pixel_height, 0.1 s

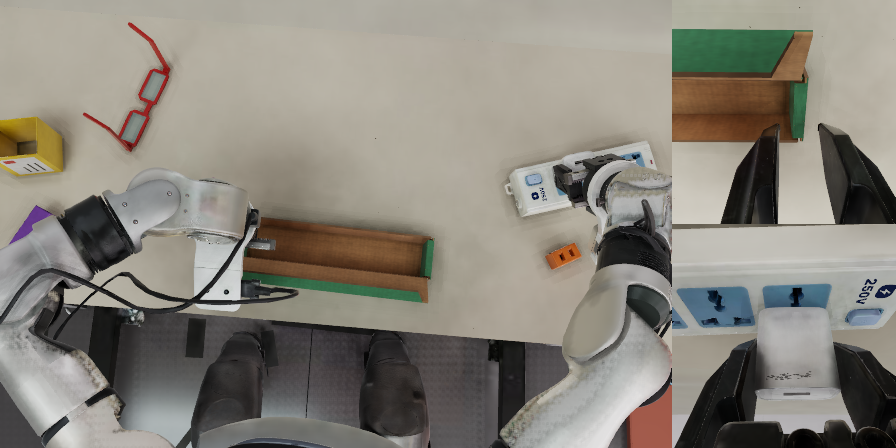R 287 791 226, -13 87 48, -97 -3 -22, 39. L -117 782 139, 0 100 6, -99 -1 11, 21. Camera 852, 0 98 19, 100 0 0

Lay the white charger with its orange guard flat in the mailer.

R576164063500500498489 L236237070500500500501
